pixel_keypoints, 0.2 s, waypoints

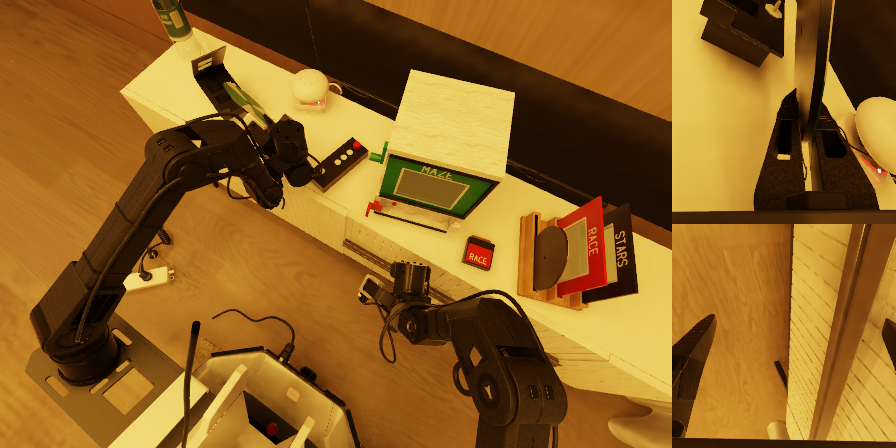R 167 181 753, 22 5 98, 48 -88 -6, 101. L -160 -236 708, -48 -74 47, 70 -65 -31, 4. Camera 919, 0 -38 -92

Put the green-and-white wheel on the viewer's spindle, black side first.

R569628500555646500582578500 L453388505433334501429344502
